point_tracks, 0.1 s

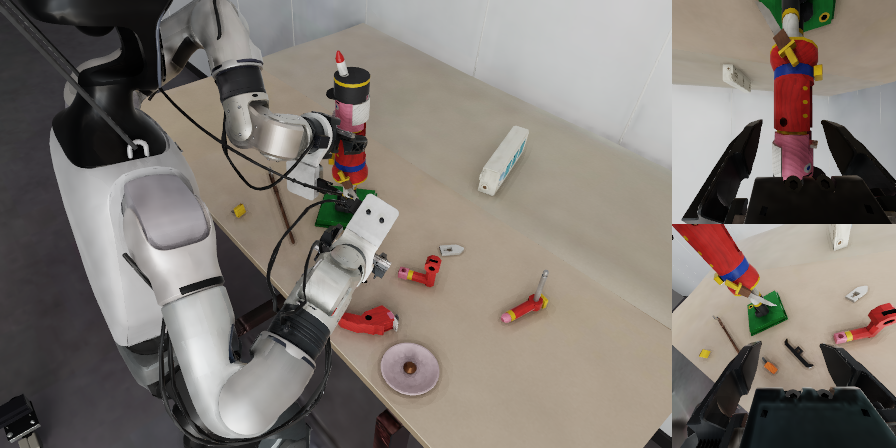R 36 31 767, 19 -17 97, 85 52 -8, 69. L 13 -138 797, 47 -13 87, -84 -38 39, 67. Camera 624, 0 -73 -69
0: (346.1, 263.9, 0.651)
1: (334.8, 229.4, 0.770)
2: (384.7, 260.2, 0.763)
10: (304.2, 135.0, 0.692)
11: (321.4, 128.4, 0.814)
12: (367.8, 145.6, 0.780)

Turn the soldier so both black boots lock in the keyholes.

0: (346.0, 264.1, 0.651)
1: (335.0, 229.5, 0.770)
2: (384.5, 260.1, 0.763)
10: (306.6, 136.8, 0.698)
11: (321.0, 129.3, 0.820)
12: (368.5, 146.3, 0.787)
